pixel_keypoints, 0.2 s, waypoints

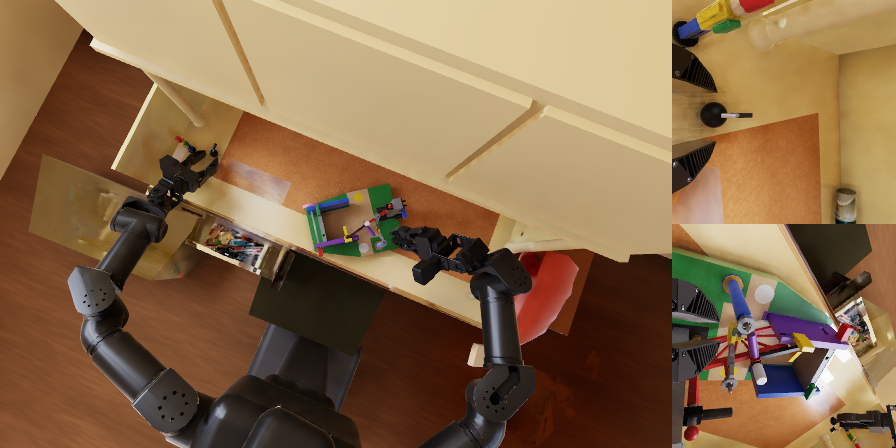R 178 35 984, -64 -18 75, -29 -84 -45, 17. L -432 -226 1133, 42 -68 61, 87 49 -6, 45. Camera 1126, 0 -12 -99

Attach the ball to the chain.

R593531500561527502558508498 L352431501385408501366392501
